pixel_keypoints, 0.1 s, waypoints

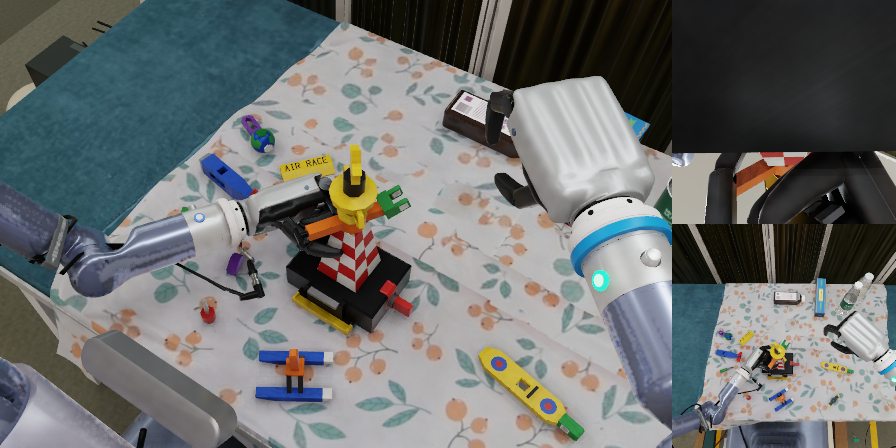R 139 -57 598, -51 12 85, -18 -98 3, 25, tips -36 71 128, -36 118 135, -33 84 80, -50 84 71, -68 90 65. L 17 17 862, 79 31 -53, 57 -69 45, 41, tips 47 60 130, 50 122 137, 39 83 80, 54 84 68, 70 91 59. Camera 822, 0 -57 -82

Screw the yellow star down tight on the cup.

R710290464616394479587313463t500501500i500499500r500500500 L442477503517510492509527513t500499500i500501500m500500500
